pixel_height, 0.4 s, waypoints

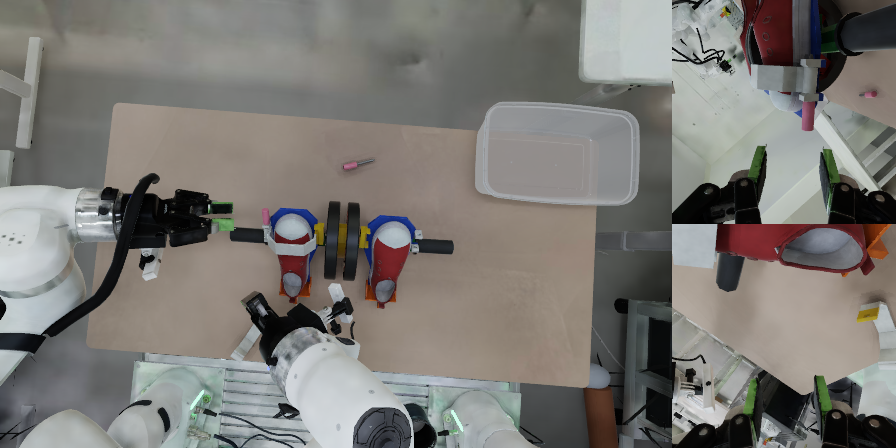R -144 608 -124, -55 81 20, 37 45 -81, 42. L -197 613 45, 94 34 3, -28 72 63, 42. Camera 819, 0 100 5, 100 0 0

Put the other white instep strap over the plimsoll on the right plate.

R246326138489463461499
